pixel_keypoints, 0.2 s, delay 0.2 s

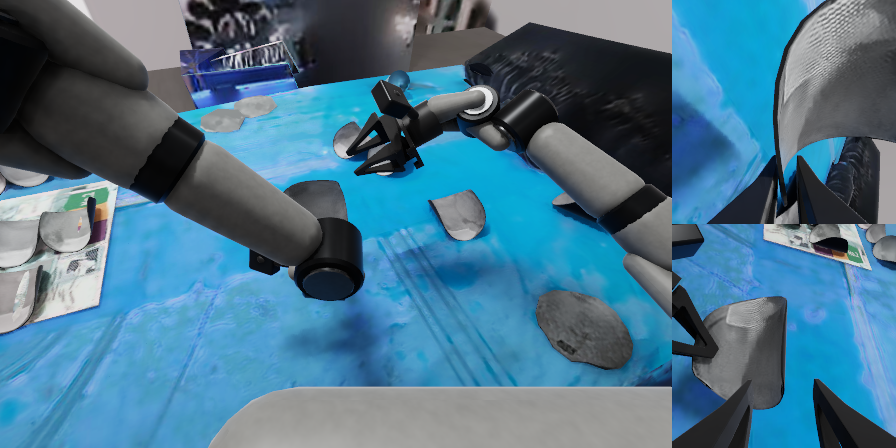R 35 -104 542, -85 43 31, -30 -87 40, 38. L -16 28 563, -1 -30 95, 9 -95 -30, 11. Base. Camera 549, 1 -70 -72

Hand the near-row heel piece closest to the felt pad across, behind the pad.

R567371532509450523498406531 L490570500491516503490532497 B500500500
